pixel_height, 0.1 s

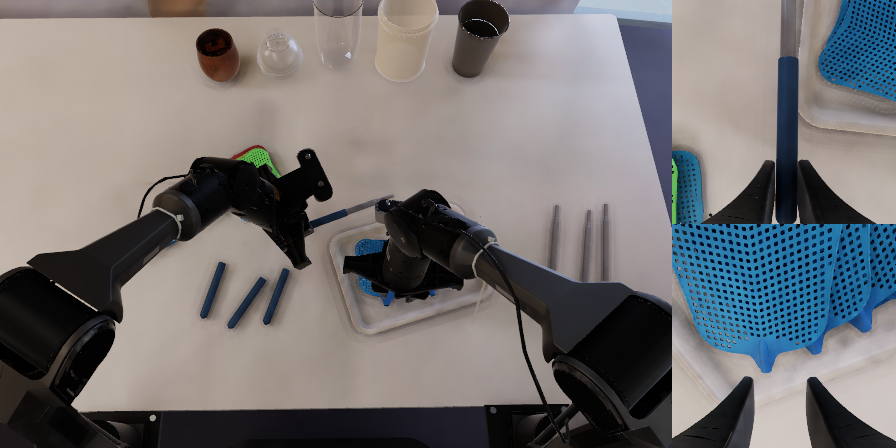R 94 792 213, -1 99 -11, 99 -1 -15, 28. L -48 778 311, 36 93 12, 38 -2 -92, 13. Camera 858, 0 93 38, 100 0 0

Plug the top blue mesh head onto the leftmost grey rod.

R392300063502487499501 L301227082501499498487
